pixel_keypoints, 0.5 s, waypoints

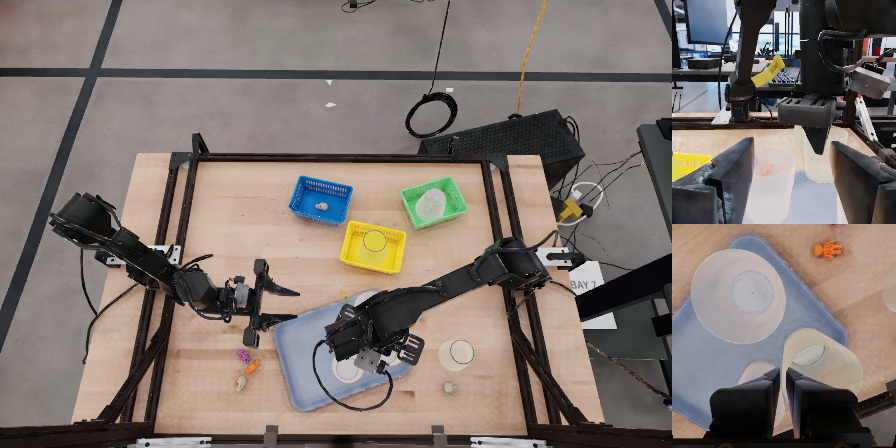R 88 257 890, 1 46 89, 90 39 -21, 3. L -90 167 841, 100 4 -7, -6 91 -41, 36. Camera 1030, 1 -41 -91

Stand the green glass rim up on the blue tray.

R542659518535675515542680517 L403612502458632505460597501
